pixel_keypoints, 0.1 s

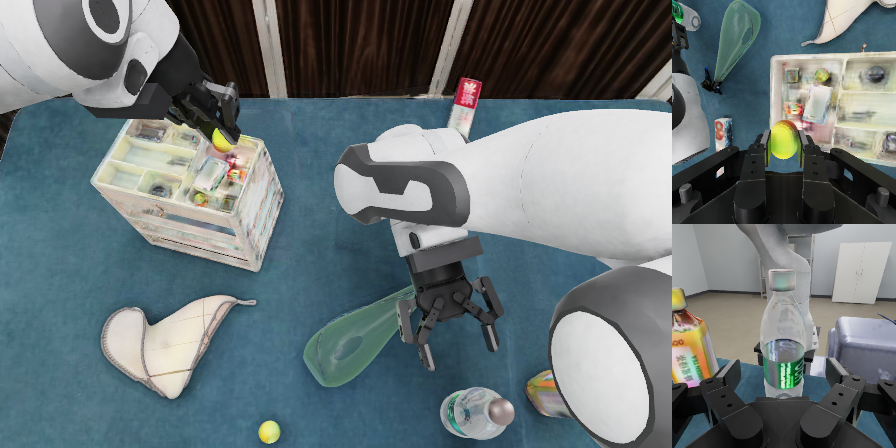R 176 185 693, 27 96 -11, -96 26 -11, 85. L -153 -122 644, 30 43 85, -92 -10 38, 25. Camera 860, 0 -37 -93

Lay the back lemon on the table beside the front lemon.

R600574496661681497589714496 L329266500378361493390362507
